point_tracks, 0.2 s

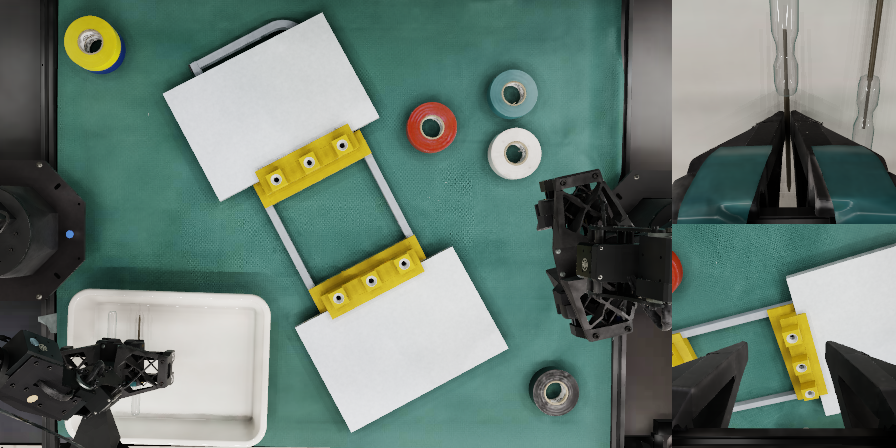R 228 27 610, -2 -2 100, 21 98 2, 39. L -297 189 862, 0 0 100, -100 -4 0, 3. Camera 884, 2 2 -100
0: (606.3, 257.9, 0.490)
1: (545.8, 222.3, 0.610)
2: (556.8, 276.5, 0.611)
10: (104.9, 370.5, 0.742)
11: (129.9, 350.2, 0.862)
12: (144.9, 350.8, 0.862)

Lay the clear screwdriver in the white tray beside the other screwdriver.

0: (606.2, 257.9, 0.490)
1: (545.6, 221.6, 0.609)
2: (557.0, 277.0, 0.611)
10: (104.8, 368.3, 0.747)
11: (129.0, 346.9, 0.867)
12: (142.4, 347.4, 0.867)
